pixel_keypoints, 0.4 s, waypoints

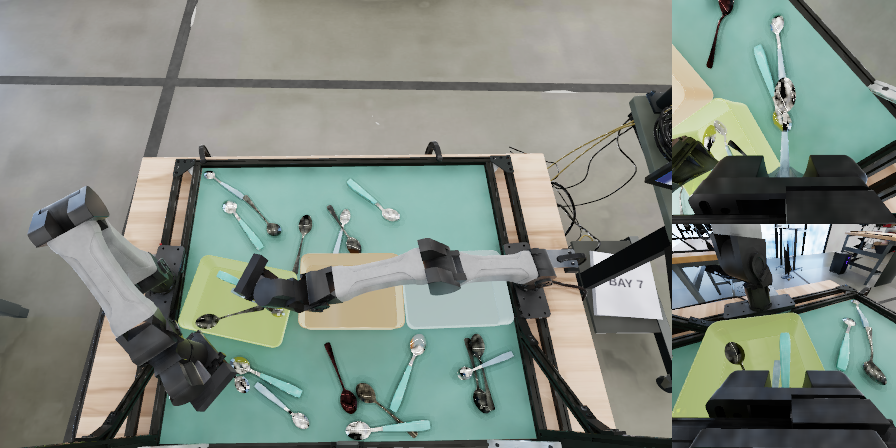R -201 168 1000, -78 -9 62, 39 -84 37, 9. L -289 283 898, 28 42 86, -65 74 -16, 12. Camera 1019, -1 -42 -91

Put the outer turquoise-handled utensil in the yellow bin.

R453615496418605497421594494 L340673500370692501376681499
